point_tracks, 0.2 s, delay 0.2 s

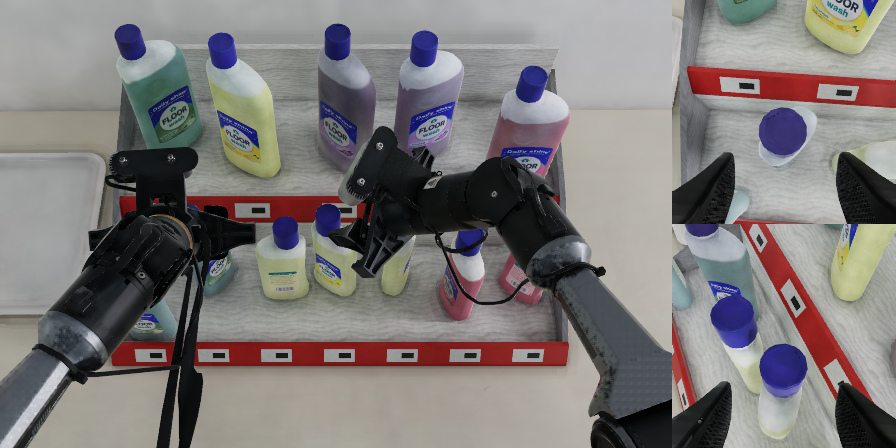R 19 -11 868, -63 7 77, 44 -79 43, 57. L -167 5 839, -4 -10 99, 100 -5 3, 56. Camera 967, 0 -48 -88
0: (428.7, 204.8, 0.775)
1: (338.1, 241.5, 0.851)
2: (366.8, 188.8, 0.885)
10: (165.0, 242.1, 0.719)
11: (219.7, 226.6, 0.840)
12: (150.2, 229.8, 0.837)

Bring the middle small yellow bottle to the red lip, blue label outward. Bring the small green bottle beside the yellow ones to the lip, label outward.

0: (412.7, 207.2, 0.783)
1: (327.7, 241.7, 0.864)
2: (359.6, 191.6, 0.896)
10: (165.1, 238.2, 0.734)
11: (220.6, 224.1, 0.854)
12: (152.9, 226.4, 0.853)
